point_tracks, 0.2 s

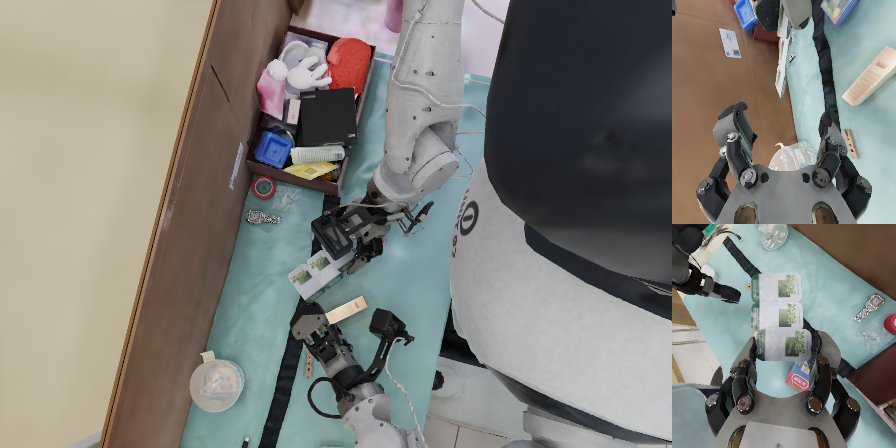R 5 54 1035, -51 65 56, -56 -75 35, 73. L -33 162 993, -44 -69 58, 43 40 81, 90. Camera 1148, 0 -16 -99
0: (376.3, 209.2, 0.968)
1: (354.1, 275.1, 1.019)
2: (324.2, 234.6, 1.052)
10: (348.7, 379.6, 0.924)
11: (331.0, 328.3, 1.038)
12: (301.1, 310.5, 0.949)

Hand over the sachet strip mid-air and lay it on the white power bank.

0: (369.4, 207.5, 0.964)
1: (351.1, 273.2, 1.018)
2: (318.8, 237.8, 1.044)
10: (342.0, 382.3, 0.906)
11: (333.6, 331.7, 1.025)
12: (293.6, 313.2, 0.944)
